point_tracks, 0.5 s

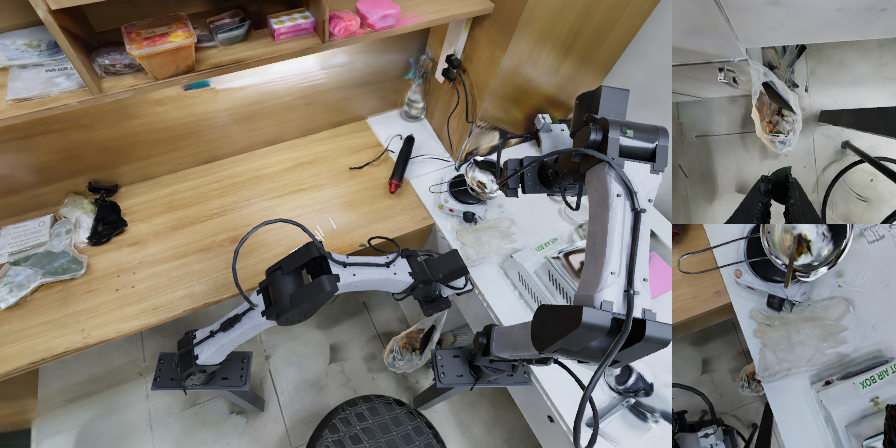R 372 -75 701, 0 10 99, 100 -1 0, 94. L 253 193 908, 42 41 81, 27 79 -55, 9. Camera 857, 0 -54 -84
0: (566.0, 169.9, 0.581)
1: (497.8, 185.7, 0.701)
2: (556.5, 185.1, 0.700)
10: (425.5, 287.7, 0.811)
11: (438.5, 305.8, 0.900)
12: (433.6, 295.3, 0.916)

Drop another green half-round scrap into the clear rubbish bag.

0: (566.0, 169.9, 0.581)
1: (497.8, 185.7, 0.701)
2: (556.4, 185.1, 0.700)
10: (433.2, 285.2, 0.796)
11: (448.5, 299.7, 0.886)
12: (443.6, 290.0, 0.900)
